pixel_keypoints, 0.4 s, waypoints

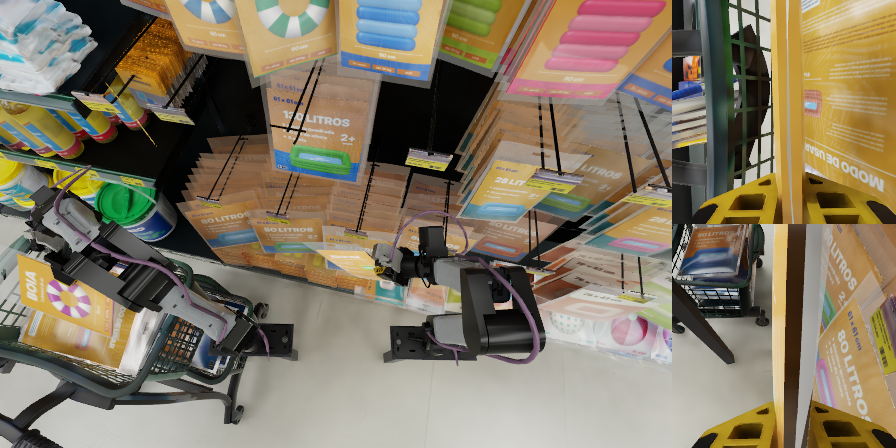R 119 119 913, -72 8 69, 24 -90 36, 12. L -609 130 755, -48 78 40, 14 -39 91, 8. Camera 1736, -1 -42 -91

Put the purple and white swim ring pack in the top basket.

R560565536518572499518562497 L257551583249611547241616556
